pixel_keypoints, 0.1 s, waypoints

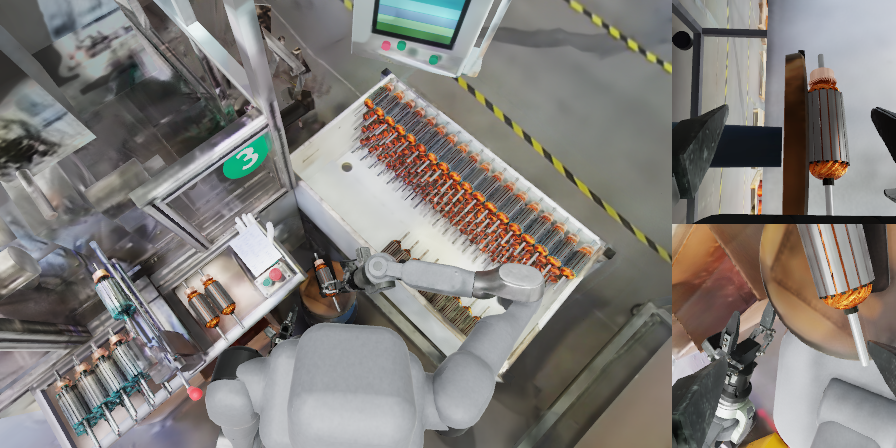R -17 241 1278, -51 38 77, 84 5 53, 88. L -155 319 1407, 33 -89 32, 1 -33 -94, 88. Camera 1475, 1 -33 -94

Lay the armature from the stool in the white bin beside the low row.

R508578517483595532510583520 L449669500459620500461625500
